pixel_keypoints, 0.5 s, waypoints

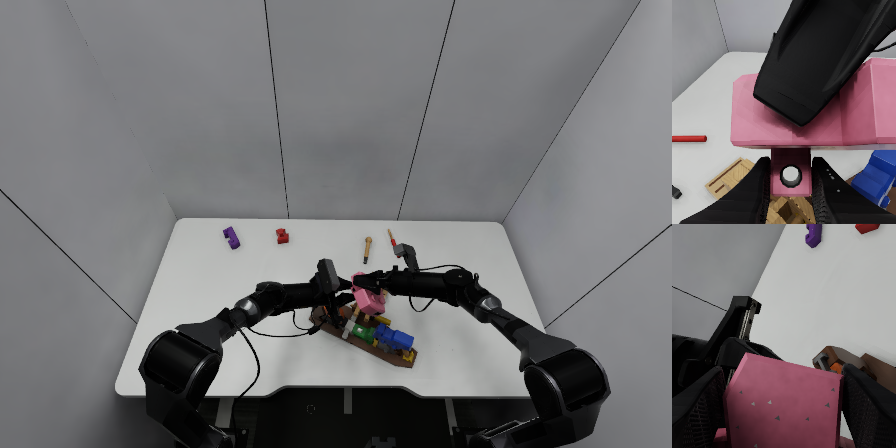R 70 135 838, -87 1 49, 49 12 87, 61. L 48 166 857, 88 2 47, 27 79 -54, 20. Camera 970, 2 -63 -77

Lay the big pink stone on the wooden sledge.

R577587501525583522532582480 L475605499523617492516583507
